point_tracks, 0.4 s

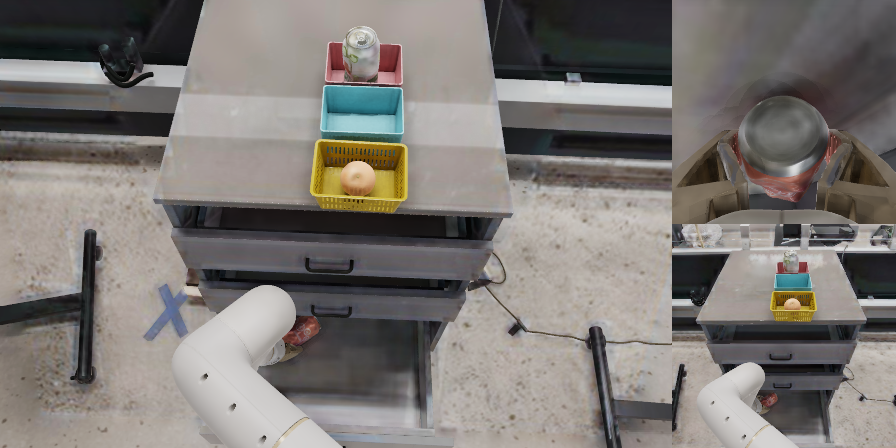R -126 314 1501, 41 3 91, -54 -80 26, 69. Camera 1627, 0 -51 -86
0: (267.8, 345.2, 1.391)
1: (298.7, 351.4, 1.489)
2: (282.3, 324.0, 1.513)

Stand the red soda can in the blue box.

0: (266.2, 347.0, 1.385)
1: (296.8, 351.4, 1.483)
2: (282.1, 326.9, 1.504)
